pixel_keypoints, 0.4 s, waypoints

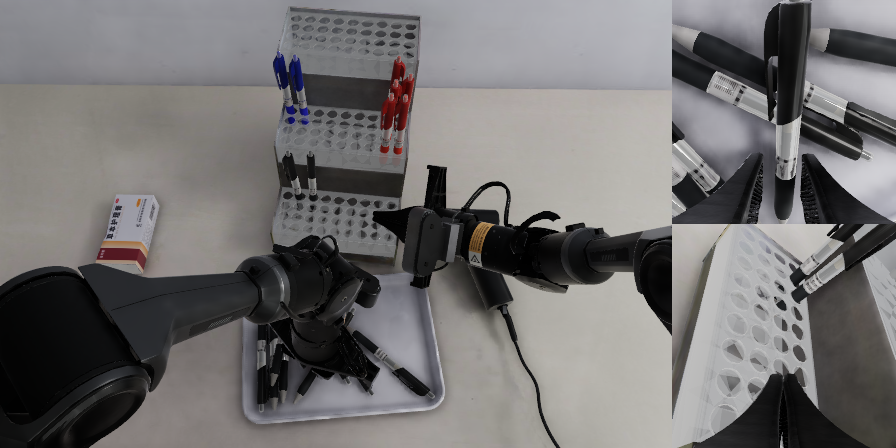R 68 -9 760, -78 -19 60, 12 -98 -16, 0. L -25 181 702, -4 59 81, 84 46 -29, 21. Camera 718, -2 -52 -85

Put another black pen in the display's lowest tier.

R626524510549511513551490514 L481649504488715508475704499
